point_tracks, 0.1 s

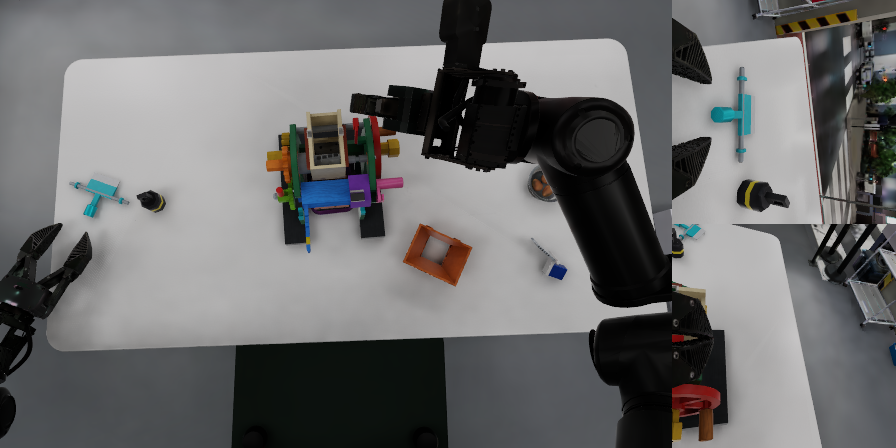R 34 -179 670, -49 -29 82, 86 -1 51, 0. L -502 13 853, 31 -82 48, 95 32 -6, 51. Camera 867, -1 -17 -99
0: (408.9, 111.3, 0.572)
1: (353.2, 103.5, 0.665)
2: (364.2, 105.2, 0.675)
10: (33.7, 286.9, 0.796)
11: (90.2, 236.9, 0.851)
12: (56.4, 225.1, 0.855)

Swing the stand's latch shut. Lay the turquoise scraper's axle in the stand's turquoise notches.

0: (407.9, 115.5, 0.581)
1: (353.1, 107.3, 0.674)
2: (364.0, 109.0, 0.684)
10: (41.2, 279.3, 0.804)
11: (94.1, 229.3, 0.859)
12: (65.8, 219.5, 0.863)
